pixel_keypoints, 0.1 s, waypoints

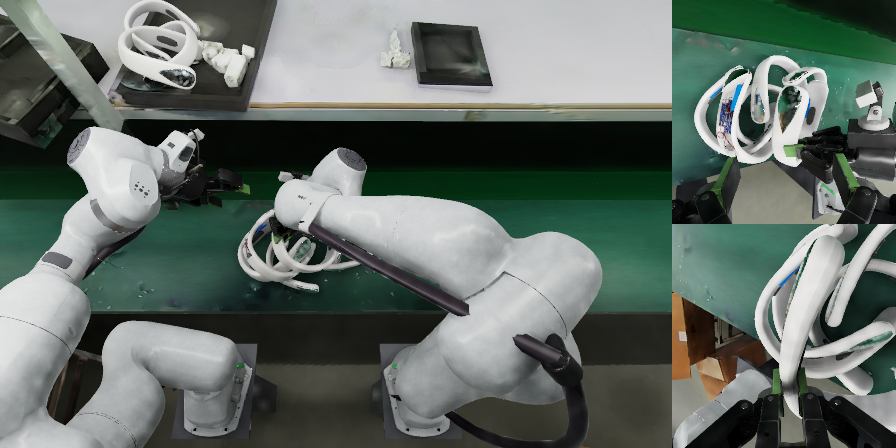R -146 35 984, -52 48 71, 81 1 59, 16. L -244 -65 893, 52 18 84, 84 -29 -46, 88. Camera 1116, 0 -46 -89

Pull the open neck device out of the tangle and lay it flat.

R480482488456518497463518486 L359439499416448501384470499
